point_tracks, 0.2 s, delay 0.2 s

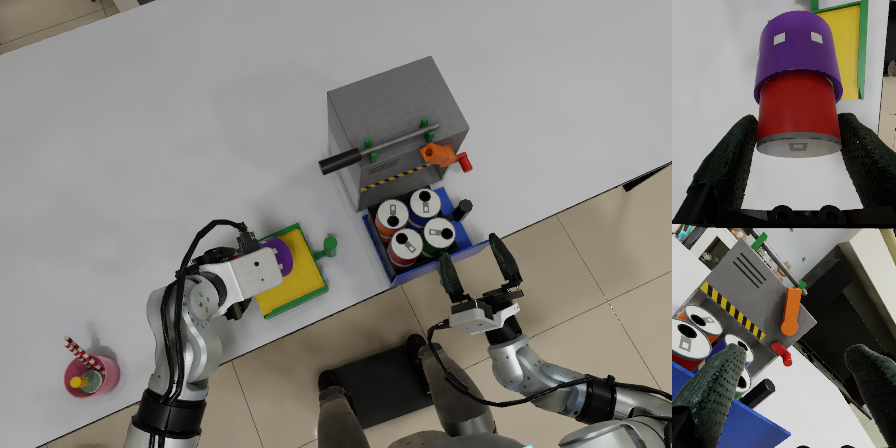R 193 39 716, -36 -93 13, 67 -35 -65, 74. L -140 71 692, 12 -13 98, 33 94 8, 52. Camera 869, 0 -29 -96
0: (502.0, 329.4, 0.700)
1: (442.8, 260.5, 0.747)
2: (497.6, 240.1, 0.686)
10: (204.1, 298.4, 0.574)
11: (245.6, 298.7, 0.695)
12: (227.6, 250.7, 0.689)

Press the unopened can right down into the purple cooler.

0: (515.9, 337.7, 0.699)
1: (447.9, 275.9, 0.750)
2: (502.1, 247.7, 0.701)
10: (184.0, 306.2, 0.585)
11: (208.7, 291.8, 0.706)
12: (203.9, 270.8, 0.701)
